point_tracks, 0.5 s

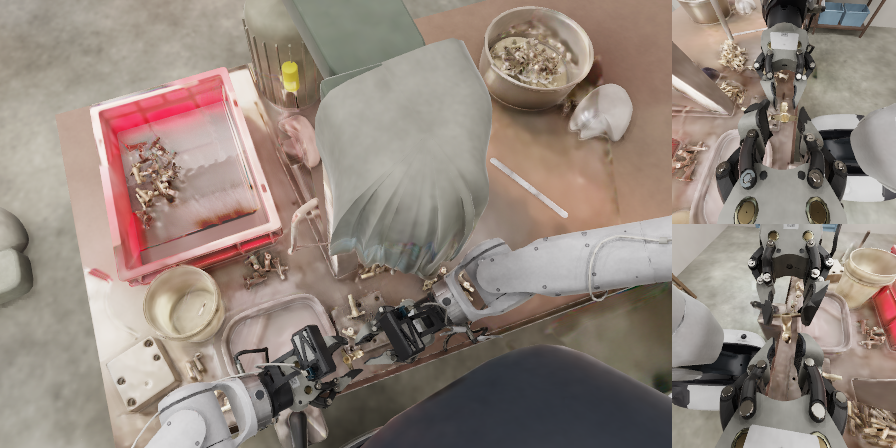R 47 209 774, -82 53 20, -45 -82 35, 28. L 19 214 750, 83 -23 51, 45 82 -36, 37. Camera 937, 0 -38 -92
0: (427.9, 315.7, 0.750)
1: (371.5, 365.8, 0.766)
2: (357.7, 338.9, 0.782)
10: (280.5, 390.5, 0.689)
11: (356.2, 376.0, 0.740)
12: (339.8, 343.0, 0.760)

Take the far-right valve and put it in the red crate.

0: (457.4, 304.2, 0.742)
1: (397.7, 351.5, 0.764)
2: (385.0, 323.8, 0.782)
10: (224.3, 373.8, 0.659)
11: (296.8, 342.2, 0.728)
12: (289.7, 331.6, 0.736)
